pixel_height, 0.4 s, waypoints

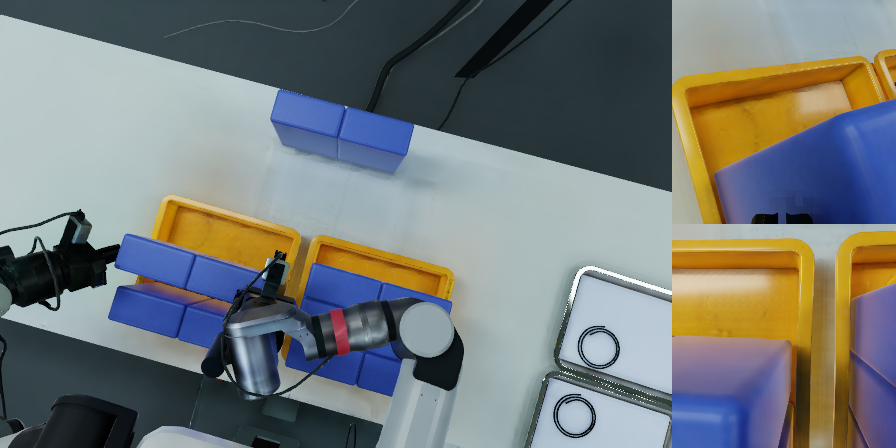R -139 1025 -63, -2 96 27, 96 10 -26, 0. L -446 1037 30, 65 69 32, 73 -43 -54, 0. Camera 1269, -1 100 8, 100 1 0

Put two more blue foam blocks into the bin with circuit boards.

R265311206501498503500 L127268192498501497500
